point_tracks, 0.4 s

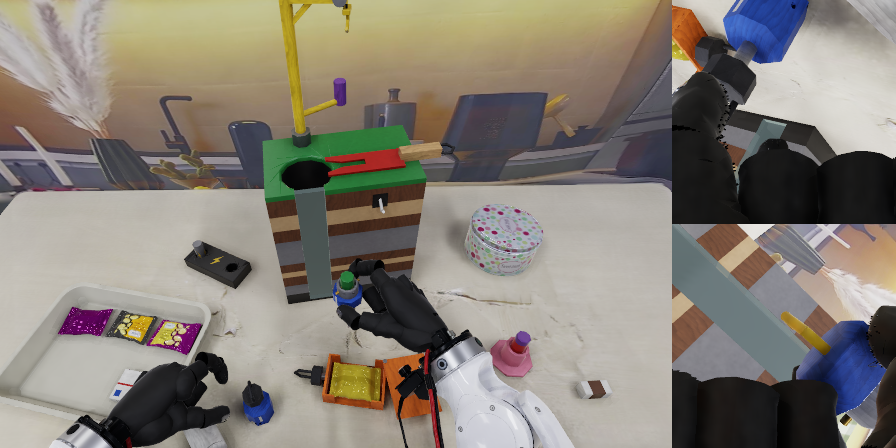R 16 101 584, -97 -4 24, -19 74 -65, 37, tips -36 -120 208, -22 -158 206, -30 -119 117, -5 -123 123, 0 -119 94. L -162 242 577, 82 25 51, -22 -70 68, 31, tips -7 120 220, -1 154 208, -11 112 130, -3 124 111, 16 121 105. Camera 673, -4 -69 -72
0: (433.7, 302.0, 0.555)
1: (350.7, 278.7, 0.602)
2: (343.8, 312.5, 0.566)
3: (-0.036, -0.120, 0.208)
4: (-0.022, -0.158, 0.206)
5: (-0.030, -0.119, 0.117)
6: (-0.005, -0.123, 0.123)
7: (0.000, -0.119, 0.094)
10: (129.6, 392.3, 0.515)
11: (221.1, 378.3, 0.594)
12: (221.9, 413.8, 0.559)
13: (-0.007, 0.120, 0.220)
14: (-0.001, 0.154, 0.208)
15: (-0.011, 0.112, 0.130)
16: (-0.003, 0.124, 0.111)
17: (0.016, 0.121, 0.105)

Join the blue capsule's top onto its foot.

0: (433.6, 302.0, 0.554)
1: (348.5, 289.1, 0.590)
2: (346.1, 301.1, 0.577)
4: (-0.022, -0.159, 0.206)
10: (135.7, 391.9, 0.518)
11: (225.6, 375.9, 0.599)
12: (227.4, 413.3, 0.562)
14: (-0.001, 0.153, 0.208)
